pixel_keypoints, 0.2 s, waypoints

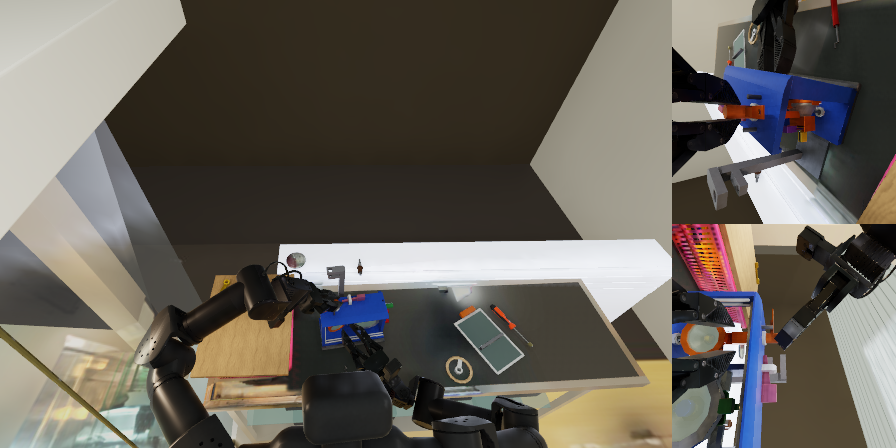R 41 353 1109, -60 -66 44, 79 -44 43, 30. L 3 254 1087, 63 26 73, -43 -67 61, 18. Camera 1179, 2 -68 -73

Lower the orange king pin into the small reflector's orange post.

R536706497506668495520652499 L476609502499612495502619505
